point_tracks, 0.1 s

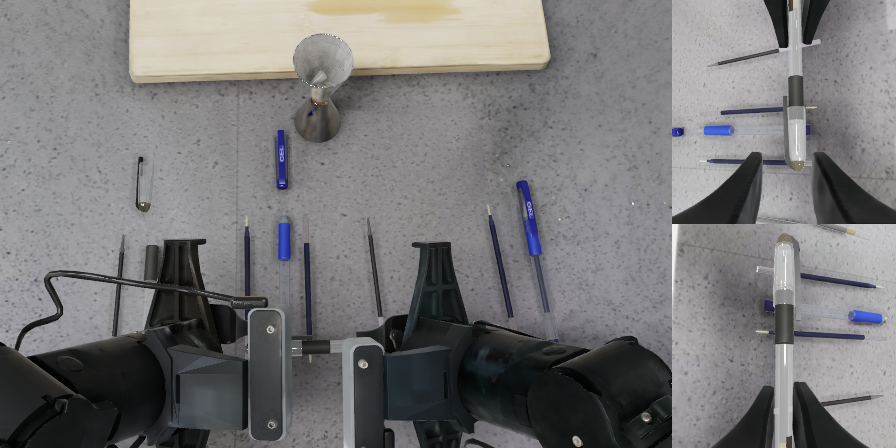R 29 92 657, -51 -2 86, -3 -100 -4, 10. L -65 88 620, 42 -3 91, -1 100 3, 24. Camera 718, 6 -30 -95
0: (479.9, 373.8, 0.554)
1: (375.7, 367.1, 0.657)
2: (374.6, 327.4, 0.656)
10: (138.0, 381.8, 0.511)
11: (243.7, 380.5, 0.620)
12: (243.9, 317.8, 0.619)

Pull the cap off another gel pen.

0: (480.4, 372.9, 0.551)
1: (373.7, 358.5, 0.654)
2: (373.3, 331.8, 0.653)
10: (137.7, 381.8, 0.511)
11: (243.7, 381.6, 0.620)
12: (243.9, 317.1, 0.619)
